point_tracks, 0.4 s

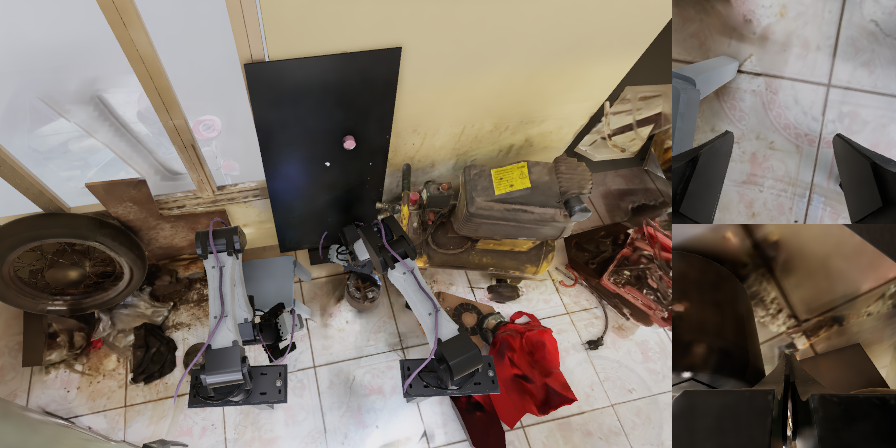R 115 146 1431, 4 22 97, 20 -96 21, 0. L -150 334 1221, 65 15 75, 33 83 -44, 87. Camera 1413, 1 -46 -89
0: (370.2, 261.3, 1.314)
1: (368.3, 268.7, 1.428)
2: (369.3, 263.1, 1.433)
10: (253.5, 338.7, 1.131)
11: (290.5, 353.7, 1.198)
12: (280.8, 319.4, 1.245)

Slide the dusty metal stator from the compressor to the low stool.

0: (370.4, 270.6, 1.308)
1: (368.7, 280.5, 1.419)
2: (369.8, 274.9, 1.425)
10: (253.5, 338.7, 1.131)
11: (290.6, 353.7, 1.197)
12: (280.8, 319.3, 1.245)
